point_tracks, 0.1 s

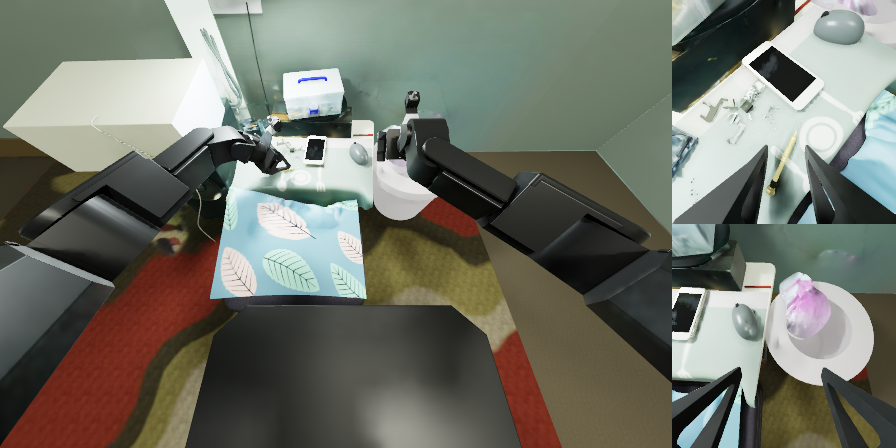R 166 -194 563, 1 -17 99, 100 0 -1, 89. L -164 -191 659, 50 2 86, 64 67 -38, 42. Base. Camera 514, -1 -50 -87
0: (414.7, 141.1, 0.445)
1: (378.2, 150.9, 0.564)
2: (419.4, 150.8, 0.563)
10: (250.0, 149.9, 0.556)
11: (288.6, 167.9, 0.647)
12: (277.7, 156.7, 0.671)
base: (0.000, 0.000, 0.000)

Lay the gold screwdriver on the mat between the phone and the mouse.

0: (414.7, 141.1, 0.445)
1: (378.1, 150.9, 0.565)
2: (419.7, 150.7, 0.563)
10: (250.5, 150.4, 0.557)
11: (289.1, 168.4, 0.648)
12: (278.0, 157.1, 0.673)
